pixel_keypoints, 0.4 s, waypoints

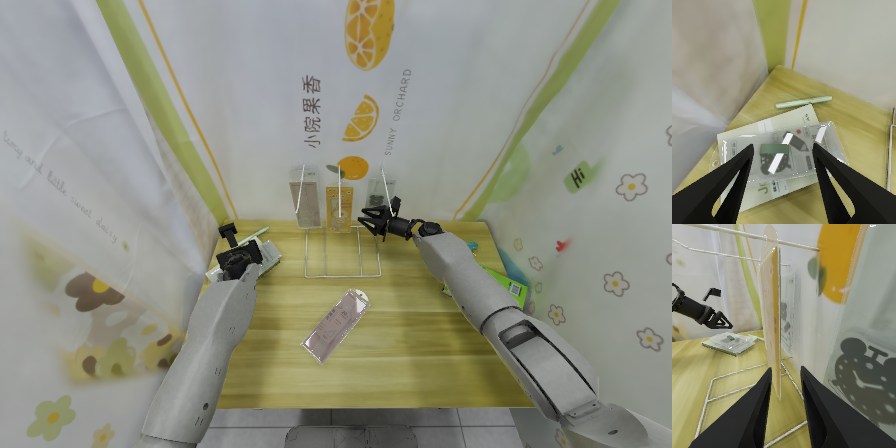R 87 -27 875, -92 -30 24, 38 -73 56, 33. L -298 90 847, -34 -12 93, 89 -36 28, 69. Base. Head 0 53. Camera 828, 0 -61 -79

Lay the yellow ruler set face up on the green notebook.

R545502499505496493513476500 L405557500419534502388553499 B500500500
